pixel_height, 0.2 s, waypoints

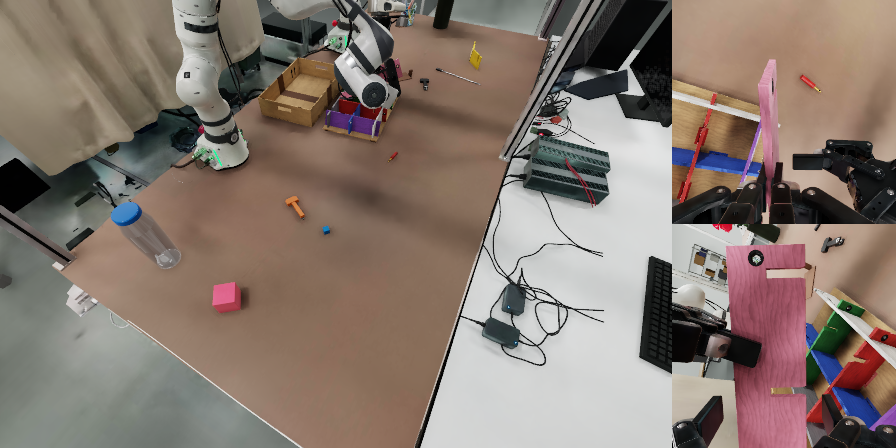R 106 618 1106, 3 40 91, 33 86 -39, 84. L 141 592 1137, -1 92 -39, -4 -39 -92, 7. Camera 858, -2 81 59, 100 2 0

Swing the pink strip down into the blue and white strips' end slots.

R369082256501501500499 L378068265505504497493
